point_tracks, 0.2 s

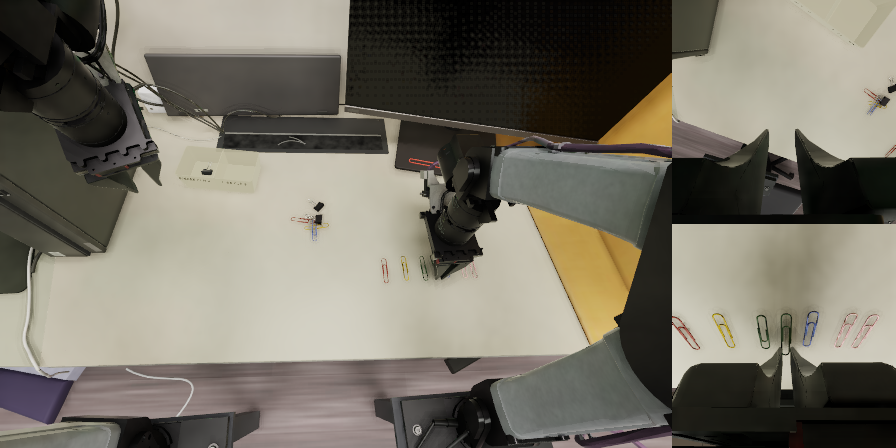R 191 87 564, -4 50 87, 100 -5 7, 8. L -254 -61 399, -22 14 96, 89 -36 26, 27. Camera 544, 5 -49 -87
0: (465.6, 241.9, 0.460)
1: (431.8, 271.1, 0.563)
2: (446.5, 270.2, 0.565)
10: (91.8, 140.4, 0.283)
11: (160.8, 172.1, 0.405)
12: (123.1, 183.5, 0.393)

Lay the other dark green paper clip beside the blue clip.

0: (466.4, 240.5, 0.459)
1: (433.9, 270.1, 0.562)
2: (446.0, 269.4, 0.564)
10: (91.7, 140.2, 0.283)
11: (160.4, 172.0, 0.405)
12: (123.4, 183.2, 0.393)
